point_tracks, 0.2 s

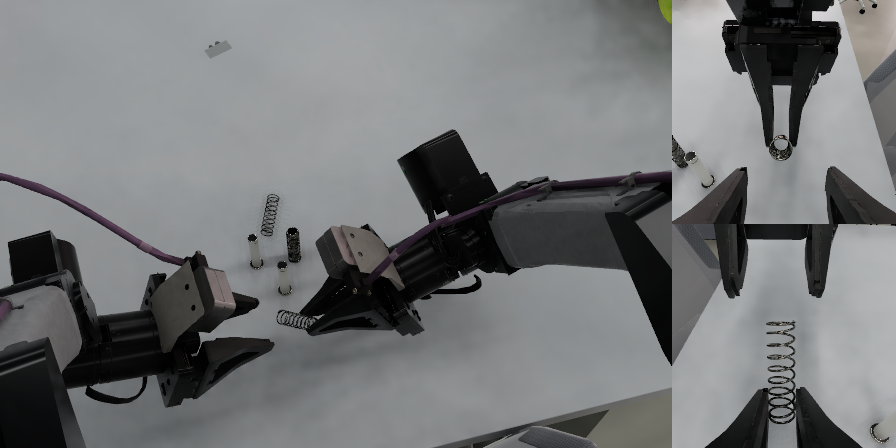R -18 92 806, -87 47 15, -34 -80 49, 14. L -78 94 762, 88 -8 47, 34 79 -51, 40. Camera 815, 0 -53 -85
0: (426.8, 261.7, 0.788)
1: (323.3, 333.1, 0.798)
2: (311.9, 303.5, 0.814)
10: (120.8, 346.2, 0.706)
11: (260.8, 354.7, 0.747)
12: (241.8, 299.2, 0.777)

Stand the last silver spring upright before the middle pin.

0: (432.6, 265.1, 0.790)
1: (326.9, 331.1, 0.800)
2: (319.9, 313.8, 0.810)
10: (125.1, 346.2, 0.708)
11: (264.7, 354.9, 0.748)
12: (245.7, 298.7, 0.778)
